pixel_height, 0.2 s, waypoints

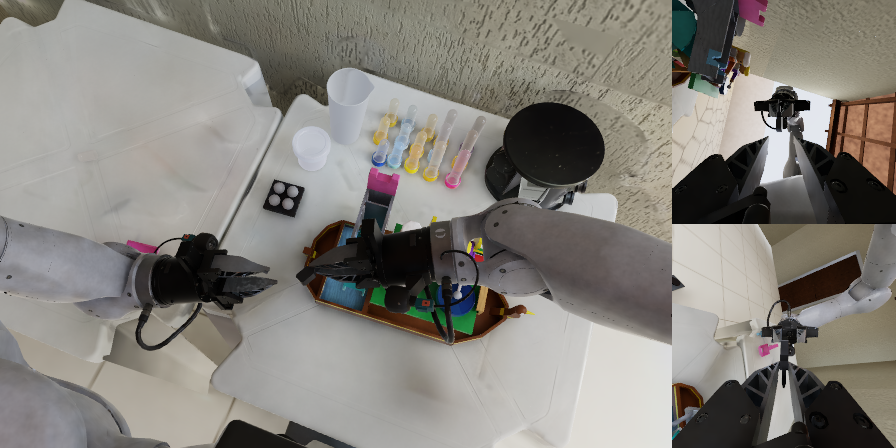R -23 587 188, -95 31 1, -29 -91 30, 8. L -94 597 172, 96 -26 -6, -23 -93 28, 29. Camera 897, 0 92 39, 100 0 0

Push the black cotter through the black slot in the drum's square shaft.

R319267310500500500492 L269283298495496494499
